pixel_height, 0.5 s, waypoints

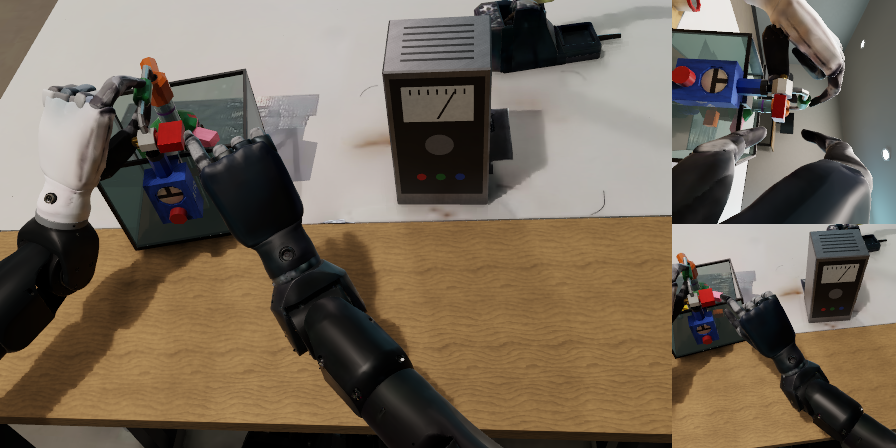R -221 491 531, -67 4 74, -7 -100 -1, 32, tips -19 73 181, -21 130 190, -26 87 129, -44 91 126, -64 96 121. L -281 466 602, 67 7 74, 12 -99 -1, 17, tips 11 99 157, 9 149 162, 19 114 109, 37 109 105, 54 114 103. Camera 710, -11 76 64, 99 14 0

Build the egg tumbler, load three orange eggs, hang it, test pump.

R187151210501501509496i500501500 L144093244500500500483t500500500i500500500r500500500
